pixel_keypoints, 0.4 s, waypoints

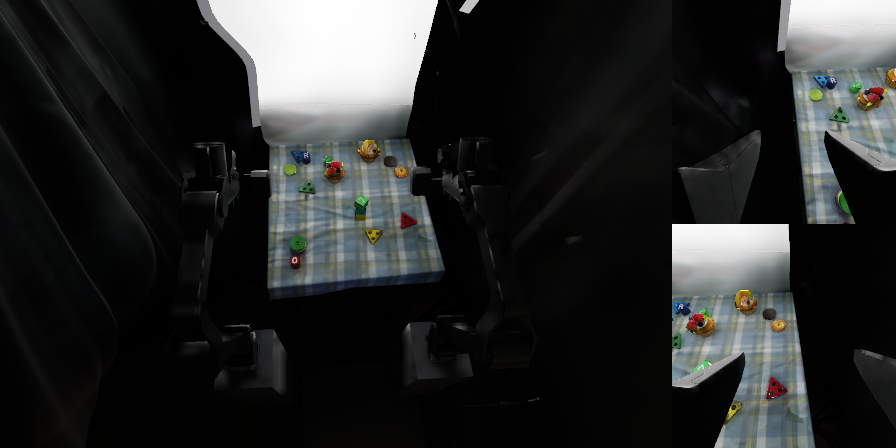R 257 -120 885, -3 -34 94, 100 -4 2, 86. L -238 -107 871, -3 -33 94, 100 -1 3, 50. Camera 979, 1 -49 -87

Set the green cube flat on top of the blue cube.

R624443500584427500628424500 L387452499416434499383434499
